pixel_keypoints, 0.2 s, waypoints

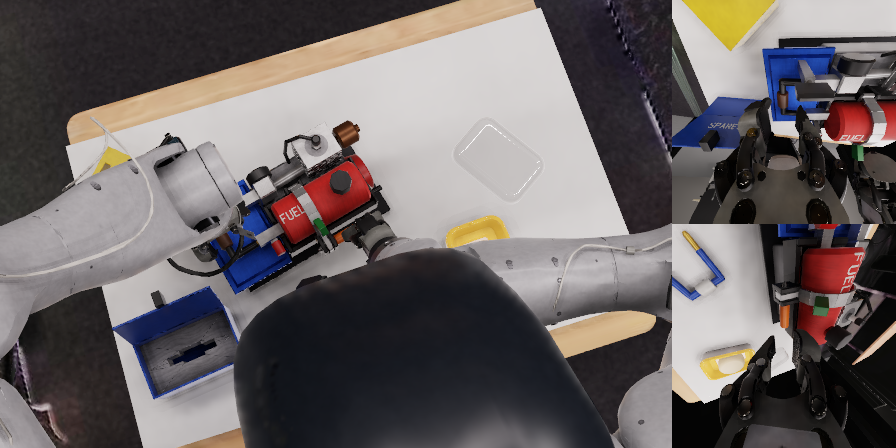R 40 17 1138, -24 -22 95, -45 -84 -31, 23. L -159 12 1149, 0 19 98, 86 -51 10, 31. Camera 1270, 0 -20 -98

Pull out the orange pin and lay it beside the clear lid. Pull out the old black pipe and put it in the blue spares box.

R549545522530530519518495520 L376495525402508523375533523
